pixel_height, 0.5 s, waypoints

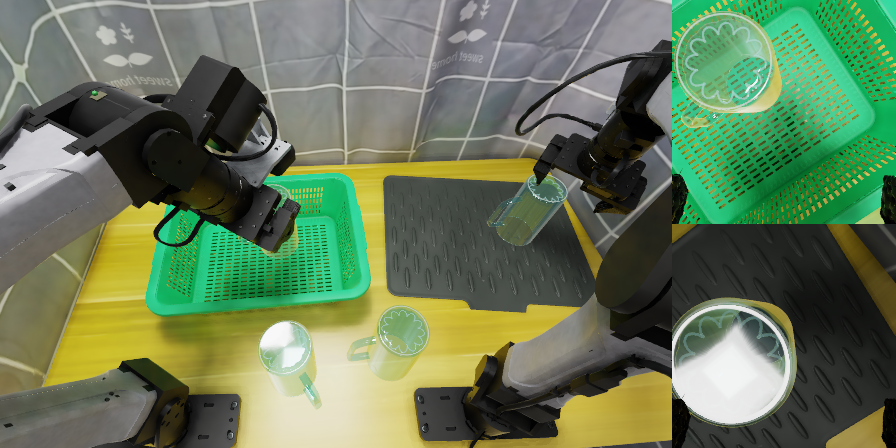R 396 425 379, 17 96 24, 79 2 -62, 93. L -99 394 293, 20 91 37, 87 0 -48, 93. Camera 592, 2 81 59, 100 -2 0

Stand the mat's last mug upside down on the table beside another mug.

R561179173502499495501 L260219199499501500501
